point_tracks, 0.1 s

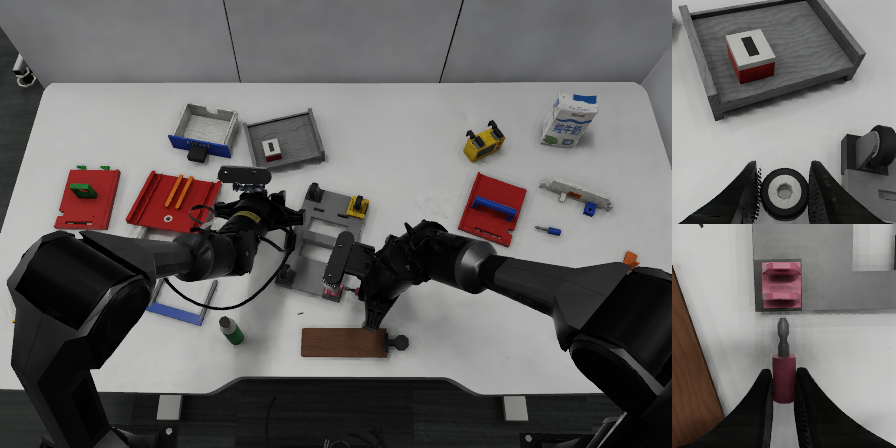R 49 108 830, -24 35 91, 28 -87 41, 11. L -107 -46 895, 19 -39 90, 98 9 -17, 24. Camera 840, 0 -43 -90
0: (393.3, 272.6, 0.722)
1: (364.7, 301.7, 0.824)
2: (369.7, 283.7, 0.837)
10: (249.2, 224.9, 0.787)
11: (285.8, 198.2, 0.892)
12: (260.8, 196.0, 0.899)

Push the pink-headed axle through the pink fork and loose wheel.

0: (393.3, 272.5, 0.722)
1: (365.6, 298.5, 0.826)
2: (368.8, 286.9, 0.834)
10: (250.9, 222.3, 0.779)
11: (283.3, 199.8, 0.887)
12: (272.3, 200.9, 0.892)
